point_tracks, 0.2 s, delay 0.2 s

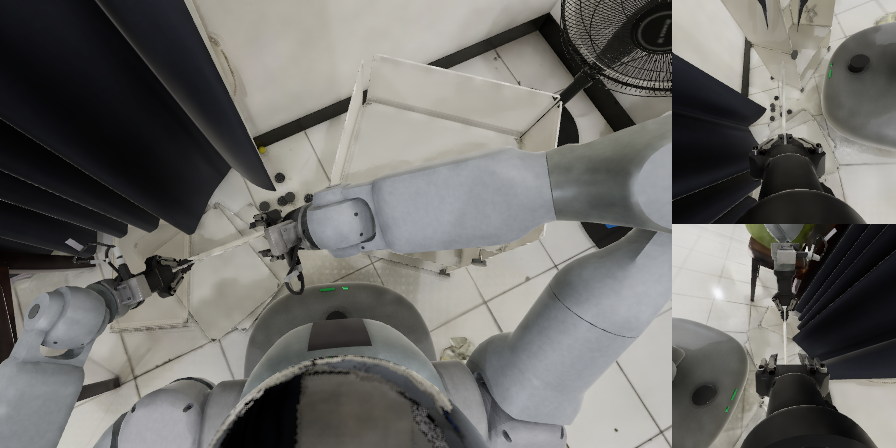R -165 33 708, -59 13 80, -34 -93 -10, 50. L -343 91 813, 25 -19 95, 36 93 9, 5. Camera 1243, 0 -24 -97
0: (283.5, 233.3, 0.613)
1: (262.6, 255.3, 0.712)
2: (250.2, 224.0, 0.705)
10: (154.2, 279.6, 0.700)
11: (194.5, 266.9, 0.815)
12: (190.3, 257.3, 0.812)

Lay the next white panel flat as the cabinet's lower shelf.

0: (283.8, 233.3, 0.613)
1: (262.8, 255.4, 0.712)
2: (250.4, 224.0, 0.705)
10: (155.1, 279.4, 0.697)
11: (195.0, 266.0, 0.812)
12: (191.7, 258.3, 0.810)
